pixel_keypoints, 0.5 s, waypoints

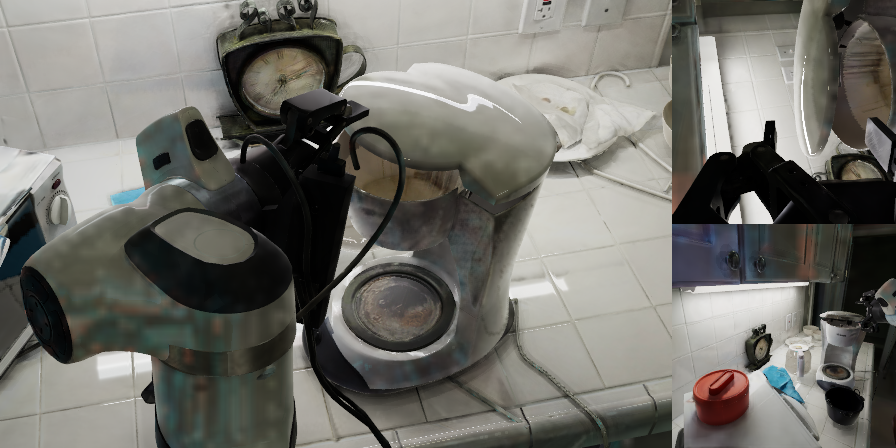R 13 -74 827, 59 -38 71, -16 81 57, 69. Camera 920, 0 -69 -72

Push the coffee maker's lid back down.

R418472470517321465497475480
